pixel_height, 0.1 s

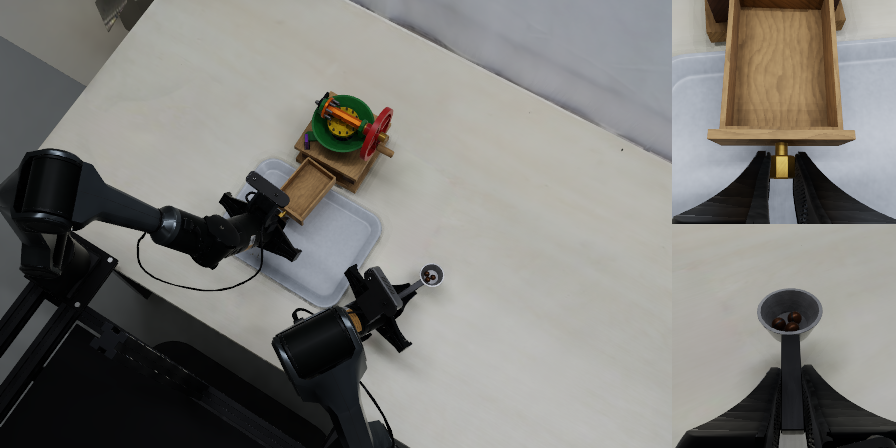R 122 1252 282, 72 51 48, 55 1 -84, 10. L -100 1237 412, 36 82 44, 77 1 -64, 14. Camera 1307, 0 95 31, 100 0 0

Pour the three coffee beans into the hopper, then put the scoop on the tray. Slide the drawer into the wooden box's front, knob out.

R406293055500500500490 L280220062500500500486
